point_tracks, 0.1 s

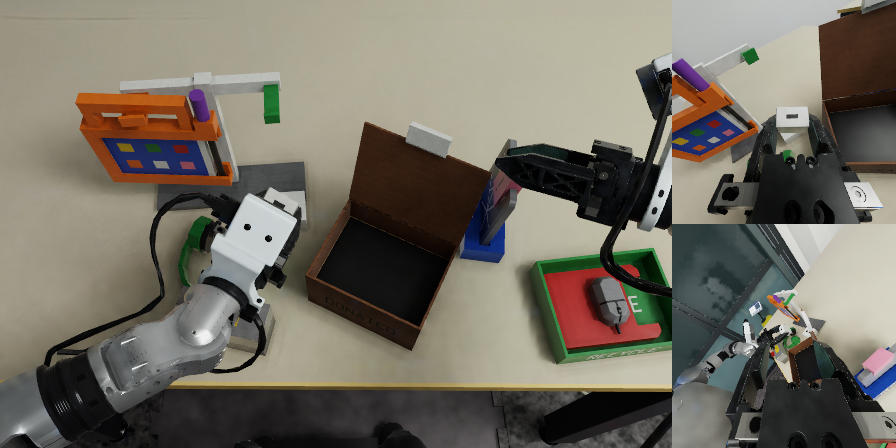R 158 -57 508, -88 -30 36, 44 -24 87, 56. L -61 -18 619, 36 -70 62, 89 46 1, 36. Camera 677, 0 -46 -89
0: (662.4, 197.7, 0.465)
1: (507.4, 166.1, 0.476)
2: (521.5, 153.6, 0.541)
10: (226.1, 293.1, 0.544)
11: (302.0, 219.1, 0.619)
12: (255.9, 195.2, 0.618)

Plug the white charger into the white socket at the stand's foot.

0: (652.2, 211.6, 0.495)
1: (504.8, 182.1, 0.512)
2: (521.9, 173.4, 0.578)
10: (254.9, 260.8, 0.561)
11: (285.8, 189.3, 0.652)
12: (268.4, 186.5, 0.652)
